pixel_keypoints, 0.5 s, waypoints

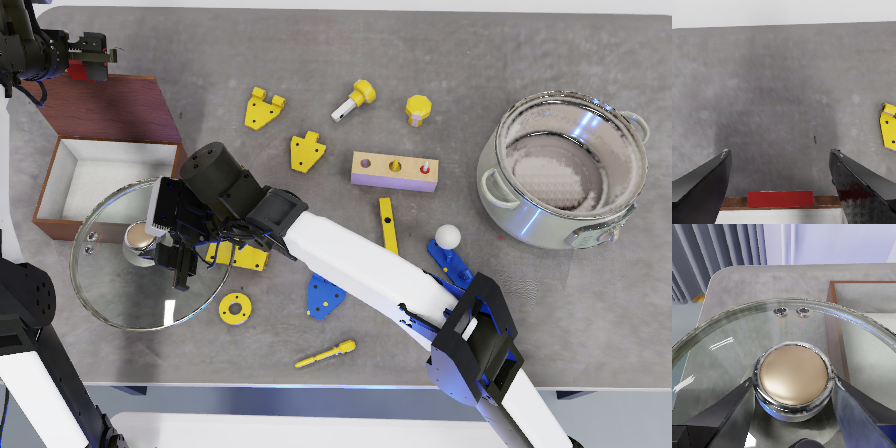R -255 20 758, -84 21 50, 3 -90 43, 45. L -366 -240 790, 3 -30 95, 100 6 -2, 60. Camera 882, 1 -41 -91

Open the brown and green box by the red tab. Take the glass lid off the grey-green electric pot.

R344605561282648555282628529 L199250500275251500216247500
